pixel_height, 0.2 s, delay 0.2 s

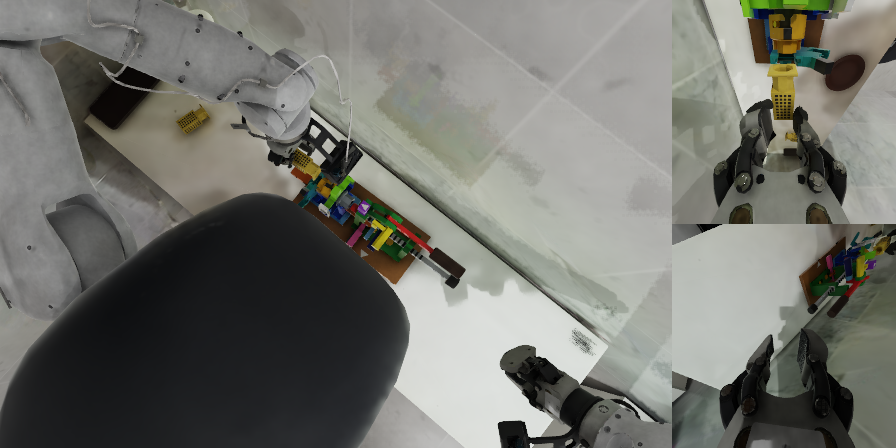R 288 822 -83, -51 74 44, -26 -62 74, 34. L -79 853 290, 0 100 -1, -59 -1 -81, 25. Camera 994, 0 98 18, 100 0 0

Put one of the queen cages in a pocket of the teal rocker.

R511364172500500500499 L293155141502502501475
